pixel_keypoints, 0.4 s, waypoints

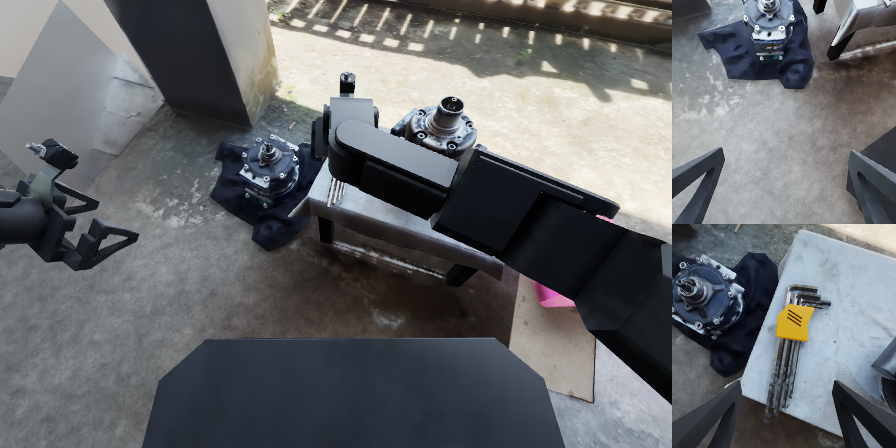R 13 -142 586, -4 1 100, 100 3 4, 70. L -346 -5 455, 33 -1 94, 82 50 -28, 99. Base. Camera 783, 0 -50 -87

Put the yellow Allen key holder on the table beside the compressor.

R512370489482396490530397492 L166494500300526499252466502 B500500500
